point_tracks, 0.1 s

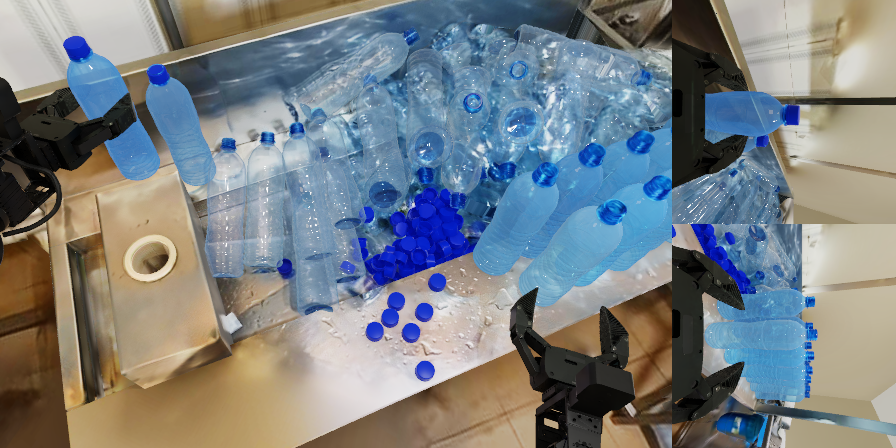R 356 99 710, 31 -76 57, 95 27 -15, 95. L -366 -218 759, 29 -71 64, 96 23 -17, 73. Camera 797, 0 -51 -86
0: (566.7, 361.5, 0.642)
1: (530.5, 277.9, 0.719)
2: (607.3, 299.6, 0.702)
10: (63.8, 133.8, 0.682)
11: (137.5, 96.1, 0.751)
12: (87.9, 85.8, 0.767)

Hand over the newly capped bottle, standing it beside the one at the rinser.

0: (566.7, 361.5, 0.642)
1: (530.4, 277.9, 0.719)
2: (607.1, 299.5, 0.702)
10: (65.1, 134.8, 0.686)
11: (127.2, 93.5, 0.756)
12: (99.5, 87.5, 0.765)
